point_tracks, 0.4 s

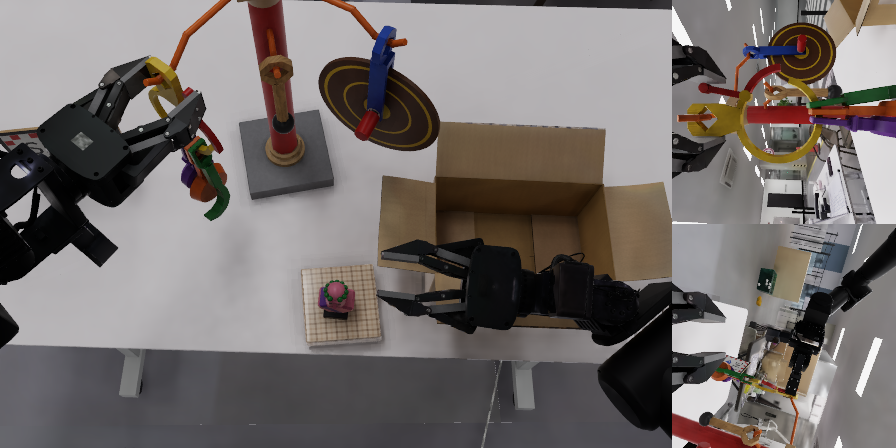R 58 53 669, -99 -12 5, 13 -98 12, 33. L -160 -130 627, 63 -69 35, -78 -58 25, 57. Camera 861, 0 -40 -91
0: (509.5, 290.3, 0.664)
1: (389.4, 301.3, 0.666)
2: (395.2, 250.3, 0.673)
10: (74.3, 171.6, 0.585)
11: (142.2, 68.1, 0.637)
12: (198.9, 109.8, 0.618)

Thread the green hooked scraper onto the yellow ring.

0: (509.6, 290.1, 0.664)
1: (389.4, 301.4, 0.666)
2: (395.3, 250.0, 0.673)
10: (82.3, 177.1, 0.585)
11: (135.3, 63.1, 0.641)
12: (220.5, 124.5, 0.612)
